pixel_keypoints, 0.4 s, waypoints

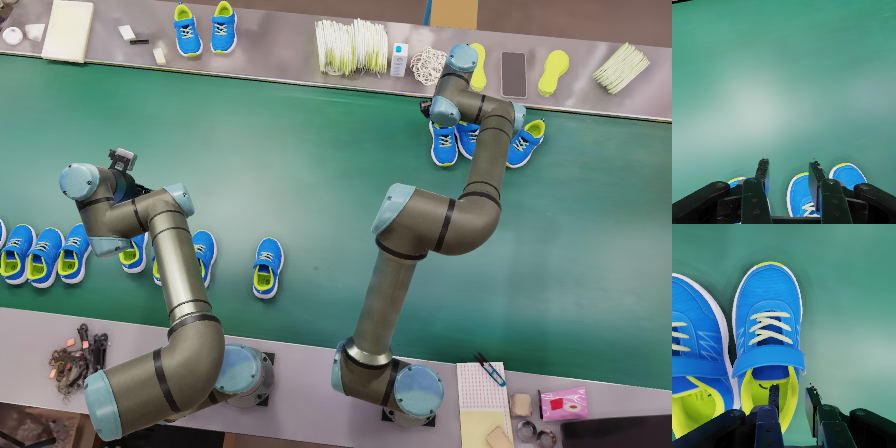R 294 -303 1855, -6 33 94, -100 5 -8, 24. L -481 -82 1596, 13 1 99, 93 35 -12, 35. Camera 1714, 0 -32 -95

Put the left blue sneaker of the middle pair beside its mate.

R608320515607351515591352514 L286446500319458500297444500
